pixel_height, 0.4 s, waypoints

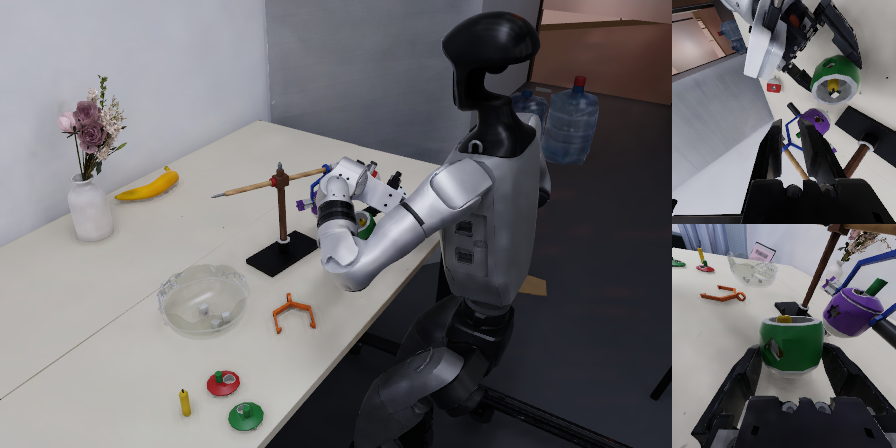R 57 654 1039, -94 27 -22, -29 -26 92, 60. L 50 553 1023, 15 57 81, -46 76 -45, 18. Camera 718, 0 52 85, 100 0 0

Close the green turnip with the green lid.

R364230063500500499485 L350180195520473468499
